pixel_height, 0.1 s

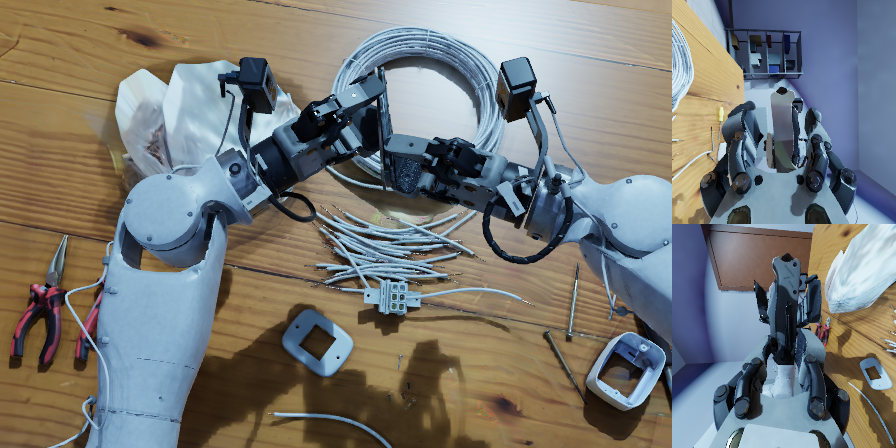R 60 754 349, -91 11 40, 13 99 1, 34. L 42 760 409, 85 -11 52, -12 -99 -1, 61. Camera 1029, 0 94 34, 100 0 0

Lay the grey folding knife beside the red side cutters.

R395152275500500500466 L382100270500500500499
